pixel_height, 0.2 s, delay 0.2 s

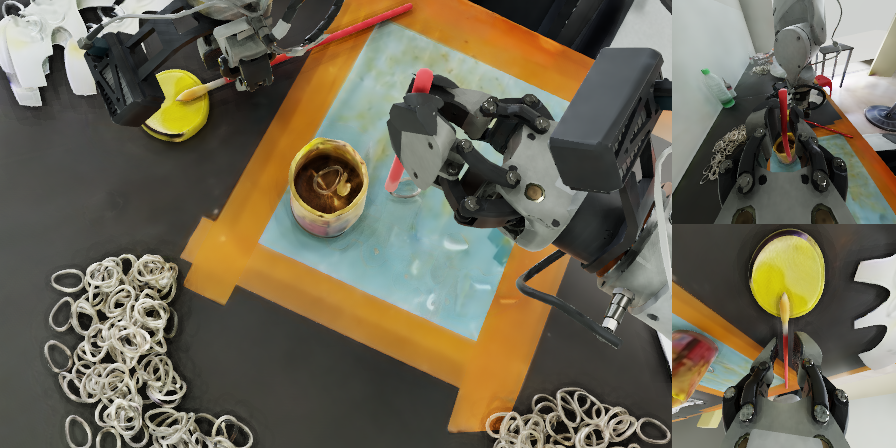R -60 627 313, -4 100 -2, -45 0 89, 20. L 67 423 189, -85 0 53, 52 13 84, 12. Camera 643, 4 96 26, 100 -4 0

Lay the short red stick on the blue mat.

R242074012499501501482 L414108220500500500488
